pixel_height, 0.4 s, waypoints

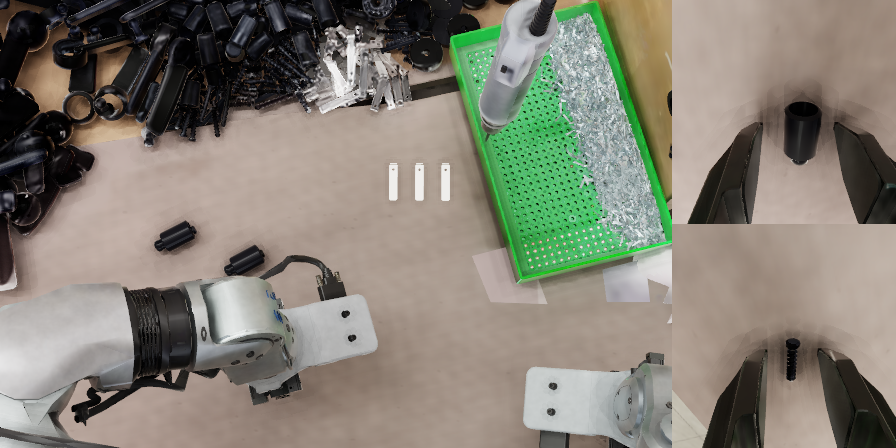R 197 839 18, 0 100 -1, 15 1 99, 27. L -103 838 67, 0 100 0, 26 0 -97, 41. Camera 852, -6 97 22, 100 6 0

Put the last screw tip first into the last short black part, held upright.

R615414013500500500473 L278360014499500500459
